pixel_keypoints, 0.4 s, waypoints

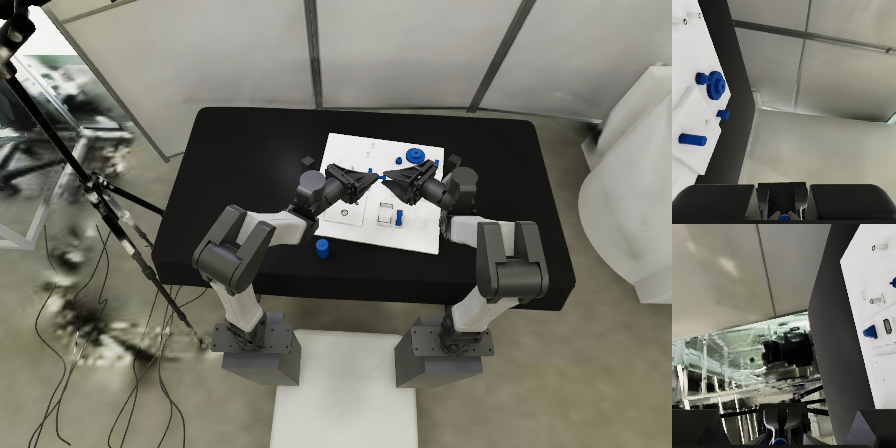R 129 -114 930, -75 -53 40, 0 60 80, 30. L 98 -116 928, 72 -57 40, -1 -59 -81, 6. Camera 955, -1 -47 -88

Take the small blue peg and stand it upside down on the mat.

R603473485561434497561450490 L504471502538431507537438500
